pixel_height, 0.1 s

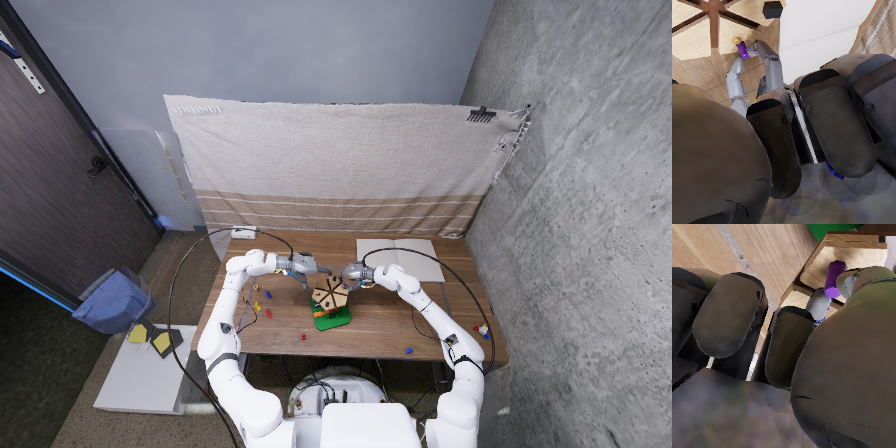R 57 1120 626, -29 95 -13, 50 3 -86, 9, tips -10 -158 230, -7 -170 230, 4 -138 136, 28 -137 128, 36 -151 114. L -66 1019 596, 25 97 3, 79 -22 57, 92, tips -68 119 222, -69 224 220, -24 140 124, -1 144 121, 16 150 113. Camera 1317, 1 74 67, 100 -1 0

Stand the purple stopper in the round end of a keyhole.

R345287193501500500491t500500500i500500500m500500500r500500500l500500500 L317281298500500500502i500500500
